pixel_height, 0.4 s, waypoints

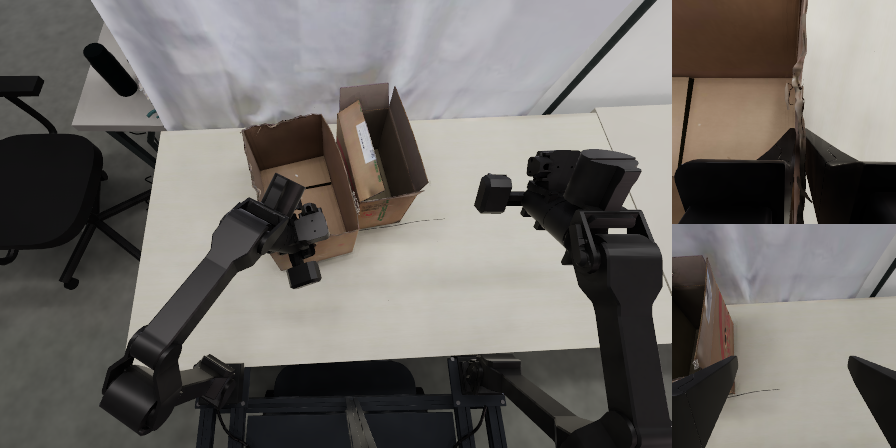R 327 521 282, -1 62 78, 100 2 0, 86. L -56 674 206, 39 90 18, 27 7 -96, 3. Camera 848, 0 94 35, 100 0 0

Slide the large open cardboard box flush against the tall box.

R515179327 L308236173500505501497
